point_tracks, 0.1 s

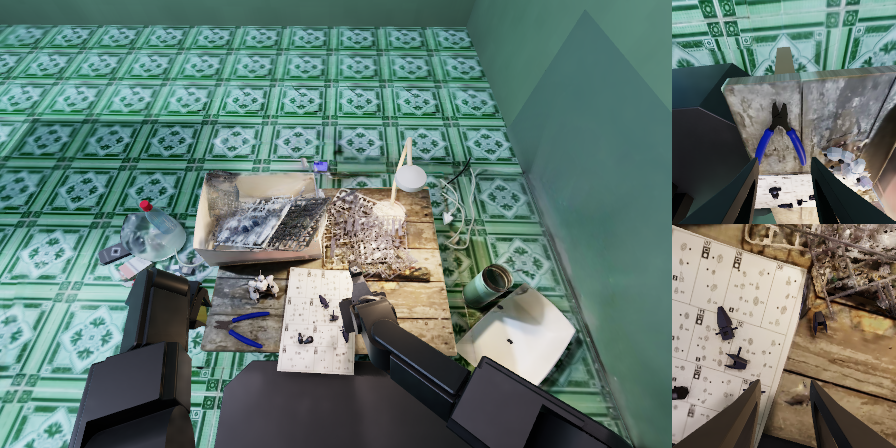R 53 198 713, -10 15 98, 97 -21 13, 38. L -308 211 696, 23 50 83, 9 -86 50, 40. Base. Camera 798, 0 -50 -86
0: (368.7, 314.3, 0.595)
1: (346.7, 310.1, 0.709)
2: (369.8, 304.2, 0.717)
10: (167.8, 299.7, 0.597)
11: (207.9, 301.8, 0.711)
12: (199.8, 328.1, 0.681)
base: (0.000, 0.000, 0.000)

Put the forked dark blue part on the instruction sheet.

0: (377.1, 312.0, 0.600)
1: (351.7, 302.4, 0.715)
2: (375.1, 296.0, 0.723)
10: (167.8, 299.6, 0.597)
11: (208.0, 301.3, 0.712)
12: (199.7, 328.4, 0.681)
